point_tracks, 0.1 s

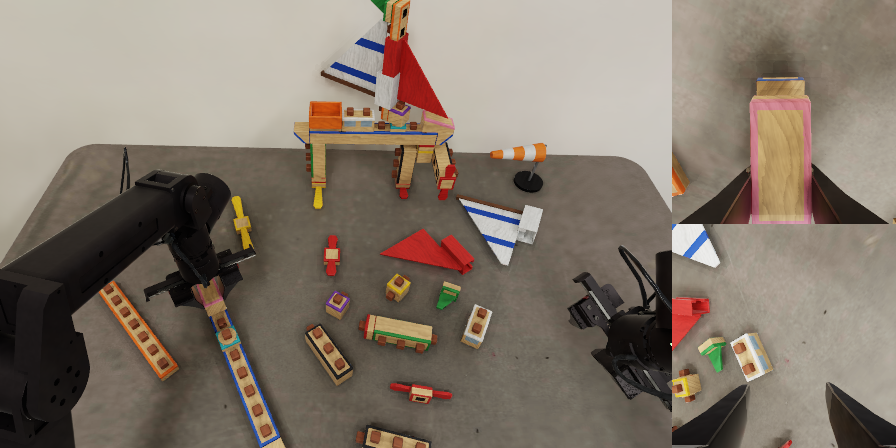R 328 148 581, -2 20 98, 51 85 -16, 44. L -204 126 737, 0 67 75, 88 -35 31, 31. Camera 716, 1 -65 -76
0: (653.7, 343.4, 0.463)
1: (572.6, 315.5, 0.586)
2: (602.1, 359.2, 0.576)
10: (195.3, 255.6, 0.648)
11: (227.4, 293.8, 0.745)
12: (197.6, 306.3, 0.729)

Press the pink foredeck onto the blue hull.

0: (653.7, 343.3, 0.463)
1: (572.4, 315.2, 0.586)
2: (602.3, 359.6, 0.576)
10: (195.7, 255.0, 0.648)
11: (217.7, 295.6, 0.743)
12: (206.0, 300.4, 0.736)
